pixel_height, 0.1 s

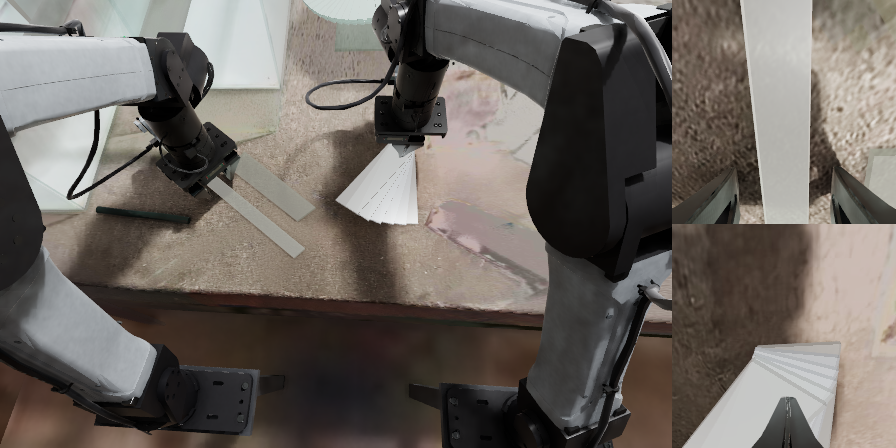R 96 491 341, 0 100 1, 100 0 -5, 0. L -215 511 291, 0 100 -1, 66 1 75, 46. Camera 525, -2 92 39, 100 3 0

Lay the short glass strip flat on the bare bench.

R402153029498500499500 L212177037500499500501
